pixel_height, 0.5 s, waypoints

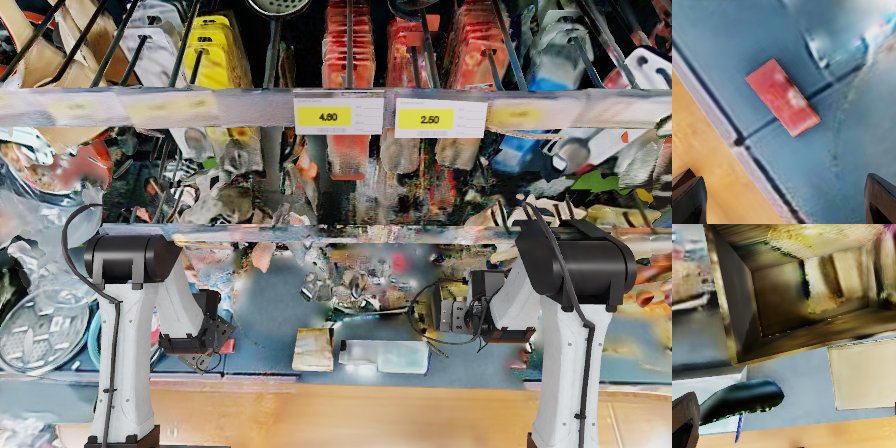R 285 924 256, 6 94 33, 99 -3 -11, 98. L -319 982 210, -19 97 17, 54 -4 84, 77. Camera 1131, -2 88 48, 100 2 0

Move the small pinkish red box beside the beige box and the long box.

R516295228493492501501 L217340124496445502499
